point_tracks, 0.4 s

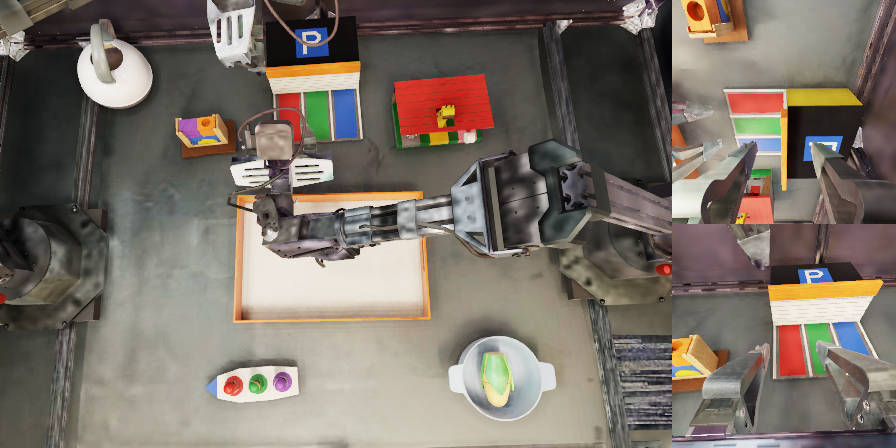R -84 -160 702, -5 -84 54, 100 -6 -1, 49. L -118 -268 661, 27 19 94, -6 -97 21, 49. Camera 725, -2 -22 -98
0: (283.4, 184.2, 0.637)
1: (263.5, 127.4, 0.702)
2: (305.9, 124.7, 0.701)
10: (217.9, -4.3, 0.548)
11: (258.7, 29.7, 0.669)
12: (259.9, 69.8, 0.654)

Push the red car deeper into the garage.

done
